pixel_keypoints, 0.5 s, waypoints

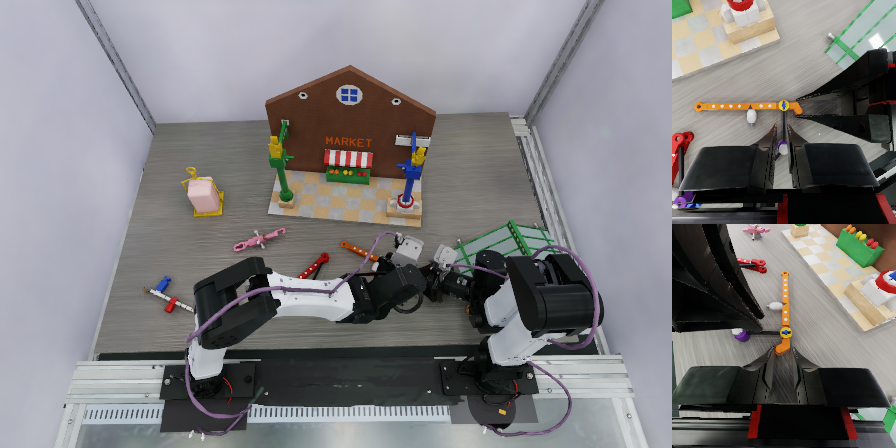R 188 130 1015, -83 -26 49, 48 -77 42, 24. L 142 127 981, 40 -32 86, 88 40 -26, 12. Camera 966, -2 -50 -87

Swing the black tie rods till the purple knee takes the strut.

R625604500575584505578575495 L543621519566591516551580518
